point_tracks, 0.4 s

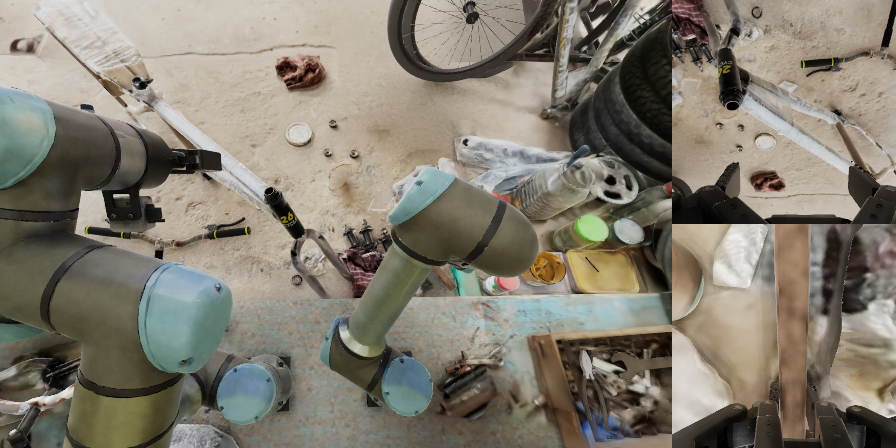R 277 46 1183, -3 38 92, -82 52 -24, 23. L -247 -97 512, -1 -13 99, -100 3 -1, 88. Camera 1135, 3 -38 -93
0: (417.2, 224.1, 1.072)
1: (413.0, 233.2, 1.188)
2: (404.4, 239.2, 1.178)
10: (141.9, 159.1, 0.393)
11: (153.3, 165.9, 0.511)
12: (218.8, 164.4, 0.512)

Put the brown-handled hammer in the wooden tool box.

0: (419.4, 220.9, 1.044)
1: (412.6, 232.2, 1.157)
2: (408.5, 235.0, 1.152)
10: (141.9, 159.1, 0.392)
11: (153.2, 165.8, 0.511)
12: (218.8, 164.3, 0.512)
